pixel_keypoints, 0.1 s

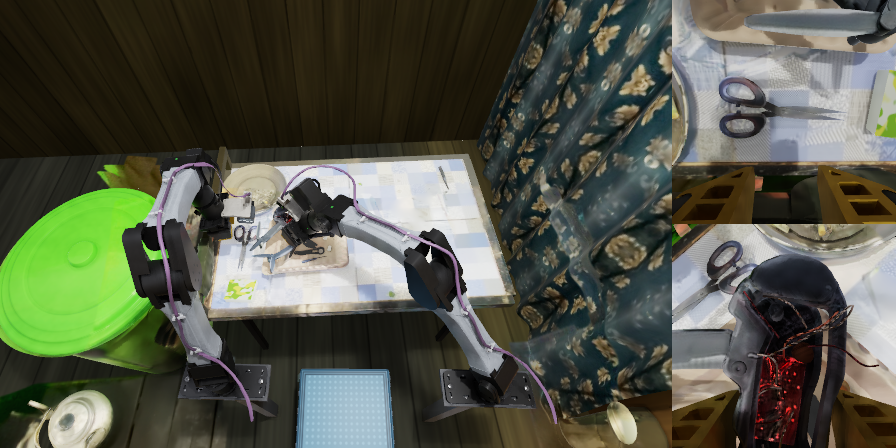R -111 13 991, -49 17 85, 63 -61 48, 50. L -285 11 955, 20 52 83, 5 84 -54, 34. Camera 926, -1 -54 -84

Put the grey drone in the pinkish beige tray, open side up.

R475495495454509509462500488 L370462498391516494395487500
